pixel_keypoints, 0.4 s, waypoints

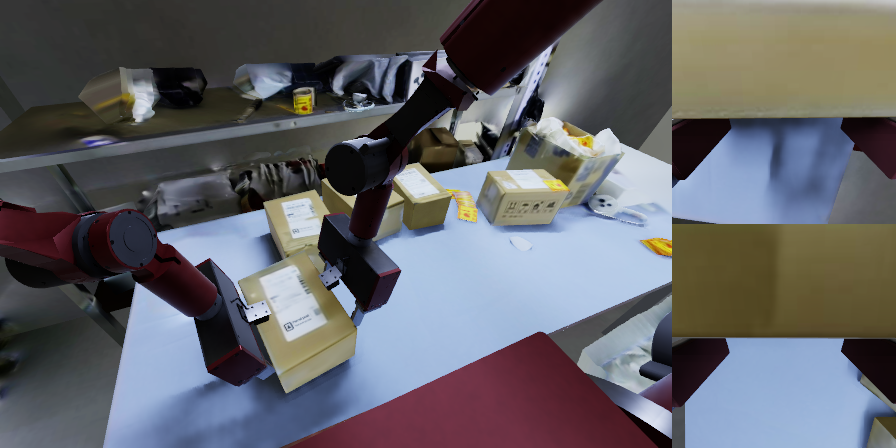R 8 144 543, -20 82 54, -51 -56 65, 92. L -133 199 481, 22 64 74, 51 57 -65, 92. Base. Head -22 42. Camera 556, 0 -75 -67

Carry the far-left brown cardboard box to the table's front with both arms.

R535546495532653499504587497 L399628517442718514424636510 B500500500 E501499
